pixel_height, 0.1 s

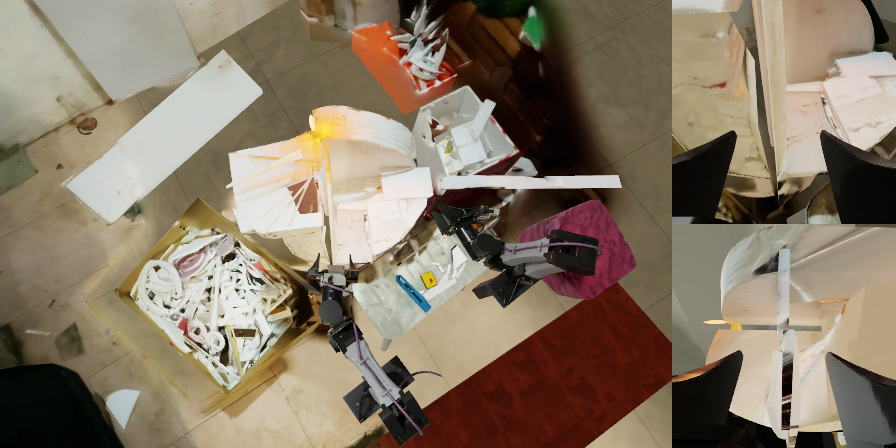R 332 1314 413, -46 1 89, 2 100 0, 86. L -7 1217 238, 4 3 100, 100 -2 -4, 87. Camera 1480, 0 96 27, 100 0 0

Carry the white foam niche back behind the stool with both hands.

done
